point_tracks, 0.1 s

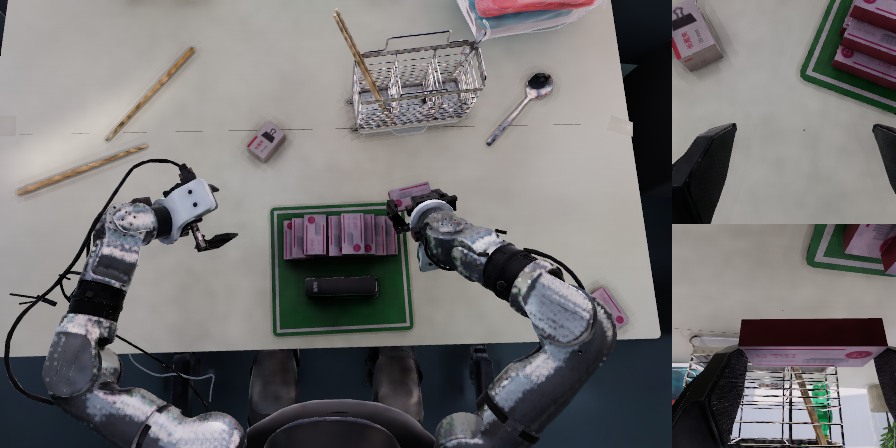R 125 -43 808, -15 -37 92, -97 23 -7, 68. L -181 -17 794, 63 -14 76, 42 89 -18, 78. Camera 863, 1 -21 -98
0: (437.4, 225.3, 0.698)
1: (438.1, 191.9, 0.811)
2: (386.7, 203.8, 0.805)
10: (154.9, 223.5, 0.702)
11: (234.6, 240.6, 0.785)
12: (211.8, 186.5, 0.803)

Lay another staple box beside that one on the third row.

0: (430.5, 226.0, 0.688)
1: (417.4, 191.4, 0.801)
2: (376.2, 211.4, 0.792)
10: (154.9, 223.5, 0.702)
11: (234.8, 240.9, 0.784)
12: (211.8, 186.2, 0.803)
